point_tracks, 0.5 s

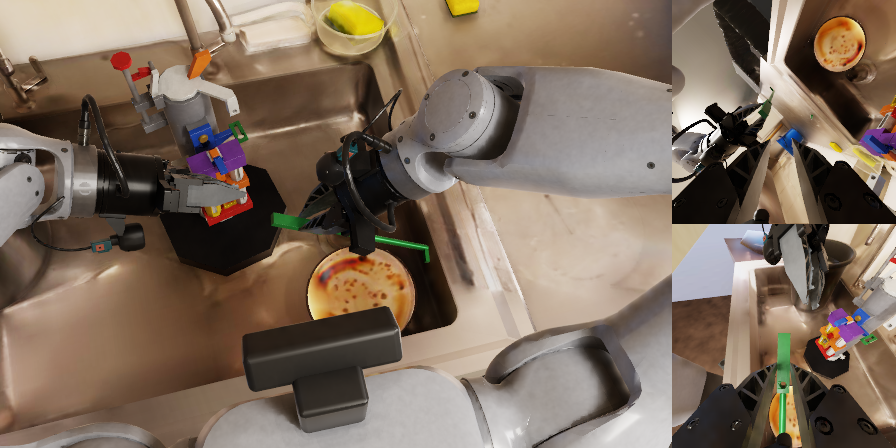R -35 -3 819, -69 35 63, -6 -90 44, 14. L -117 -44 807, 90 3 43, -41 -26 88, 24. Camera 1115, 0 -44 -90
0: (380.7, 181.1, 0.743)
1: (306.4, 234.4, 0.811)
2: (305.4, 208.6, 0.826)
10: (127.2, 179.9, 0.756)
11: (229.2, 182.1, 0.827)
12: (239.9, 190.2, 0.788)

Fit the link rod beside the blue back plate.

0: (368.1, 169.2, 0.712)
1: (307.9, 212.5, 0.804)
2: (308.2, 196.4, 0.811)
10: (125.6, 175.8, 0.756)
11: (226.5, 184.4, 0.829)
12: (238.6, 183.7, 0.789)
